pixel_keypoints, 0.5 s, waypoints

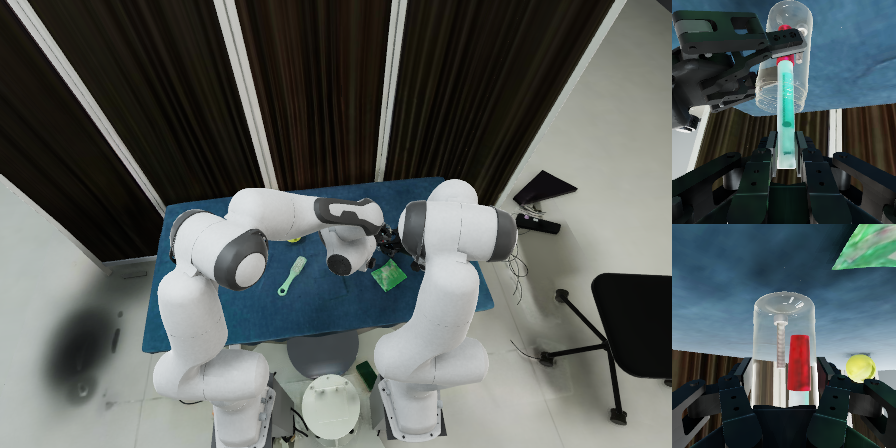R 173 48 1358, -66 -19 72, -63 66 -41, 52. L 147 7 1267, 42 -31 85, -90 -29 34, 14. Camera 1235, -2 -54 -84

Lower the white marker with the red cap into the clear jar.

R574532501550516495546525508 L534523507543503504549505508
